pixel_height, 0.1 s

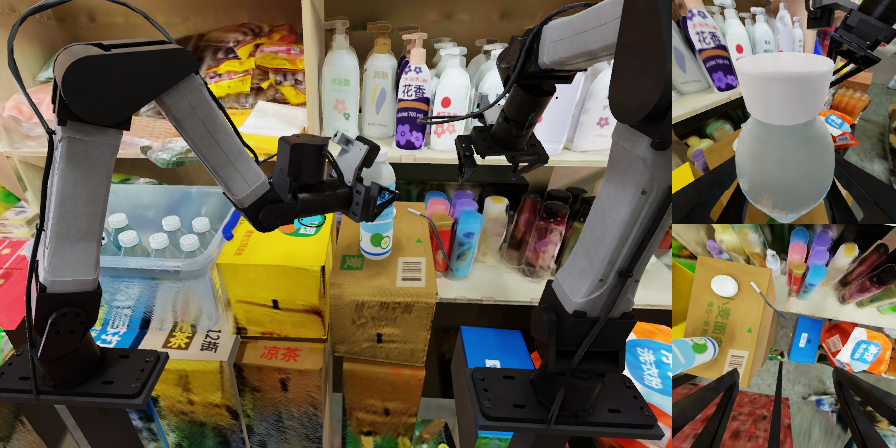R 278 312 664, -5 92 39, 99 0 12, 97. L 80 334 646, 79 19 58, 59 0 -80, 61. Camera 683, 0 54 84, 100 0 0

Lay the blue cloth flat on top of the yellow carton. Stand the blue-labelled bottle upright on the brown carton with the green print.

R489172374501501501501 L379195338498501501460
